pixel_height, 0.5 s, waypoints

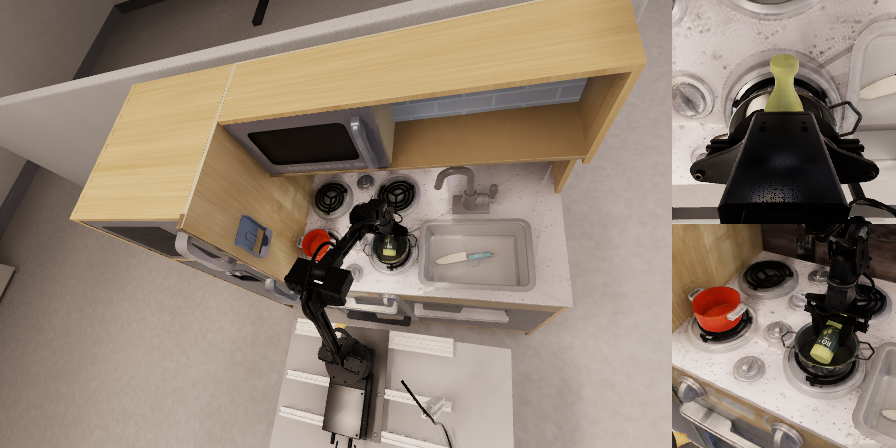R -137 818 335, -3 100 -7, 98 1 -21, 32. Camera 940, -30 86 42, 94 33 0

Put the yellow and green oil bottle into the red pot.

R387229150498499501484
